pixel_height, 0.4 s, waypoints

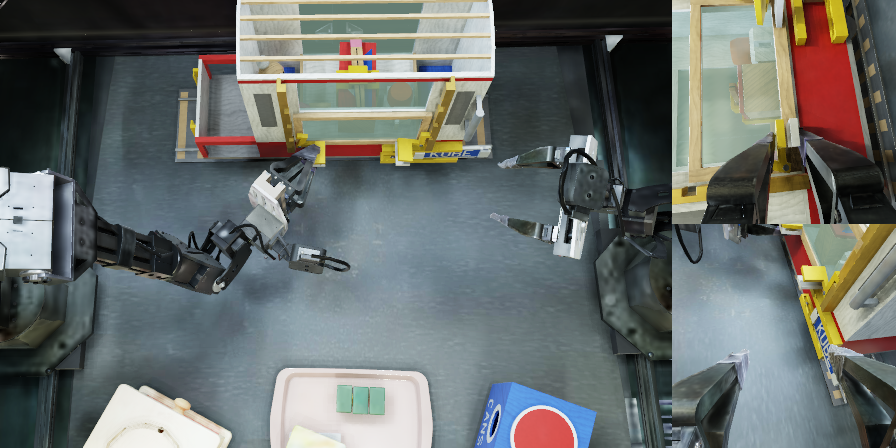R 223 821 268, -85 47 25, 17 -22 96, 60. L -31 864 336, 65 6 76, -4 100 -5, 16. Camera 976, 0 96 26, 100 0 0

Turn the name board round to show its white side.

R509177132499486500501 L313155112500500500484
